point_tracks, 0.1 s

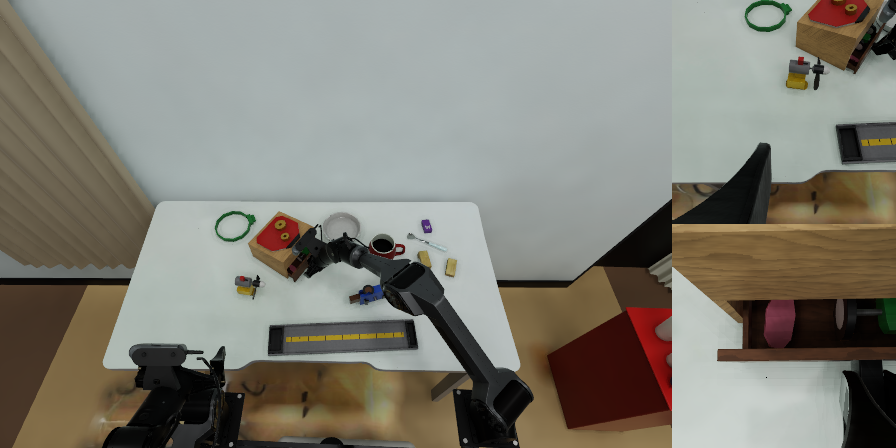R -74 122 1154, -40 27 88, 56 -68 46, 12. L -276 253 704, 2 -29 96, 100 0 -2, 100. Camera 1065, -1 -57 -82
0: (327.1, 254.9, 1.049)
1: (309.9, 265.7, 1.147)
2: (315.8, 258.4, 1.161)
10: (165.4, 400.2, 0.589)
11: (225.0, 353.9, 0.702)
12: (164.0, 353.6, 0.705)

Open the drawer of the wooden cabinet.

0: (337.4, 260.9, 1.040)
1: (320.2, 269.9, 1.140)
2: (323.9, 265.3, 1.150)
